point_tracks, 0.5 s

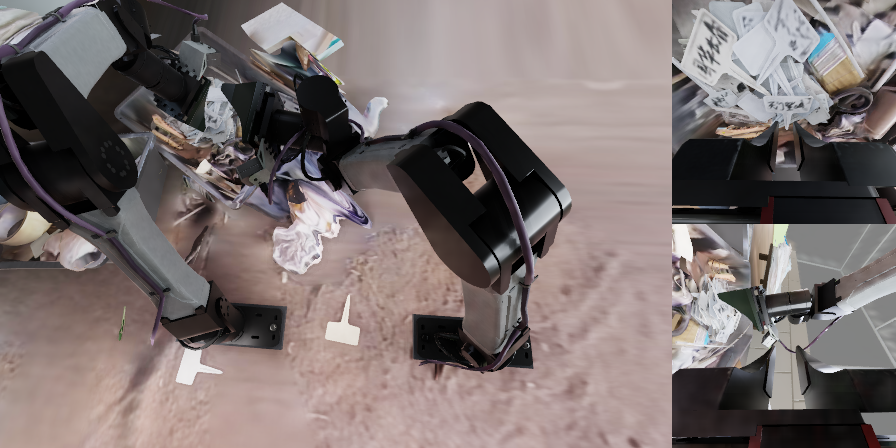R -178 -216 483, -97 -21 10, -7 -12 -99, 32. L -312 -229 632, 21 4 98, 82 53 -20, 23. Camera 573, -5 -29 -95
0: (299.5, 110.4, 0.472)
1: (238.9, 106.7, 0.509)
2: (225.8, 89.8, 0.458)
10: (152.4, 96.4, 0.514)
11: (204.4, 126.6, 0.628)
12: (190.6, 117.9, 0.636)

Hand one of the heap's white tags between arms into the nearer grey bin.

0: (299.6, 110.6, 0.472)
1: (238.9, 106.7, 0.509)
2: (226.0, 90.2, 0.459)
10: (157.1, 100.5, 0.526)
11: (207.3, 130.7, 0.639)
12: (194.3, 122.3, 0.648)
